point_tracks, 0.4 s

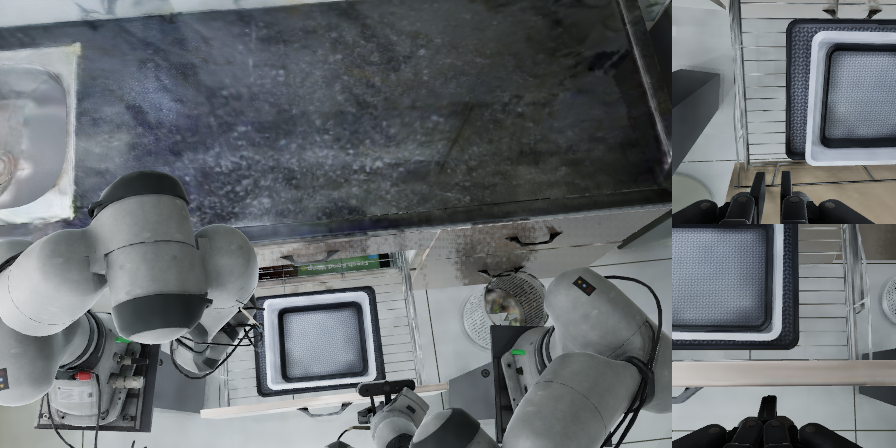R 109 430 1447, -3 4 100, 99 -10 3, 0. L -252 249 1424, 9 47 88, 99 -13 -4, 15. Camera 1326, 1 -32 -95
0: (388.1, 420.8, 1.327)
1: (378.0, 407.3, 1.447)
2: (386.6, 406.4, 1.447)
10: (213.5, 313.8, 1.319)
11: (234.9, 330.6, 1.423)
12: (219.8, 332.5, 1.424)

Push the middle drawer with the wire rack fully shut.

0: (385.3, 404.4, 1.342)
1: (374.7, 388.9, 1.461)
2: (383.1, 387.9, 1.462)
10: (213.4, 313.8, 1.318)
11: (234.9, 330.7, 1.423)
12: (219.7, 332.5, 1.424)
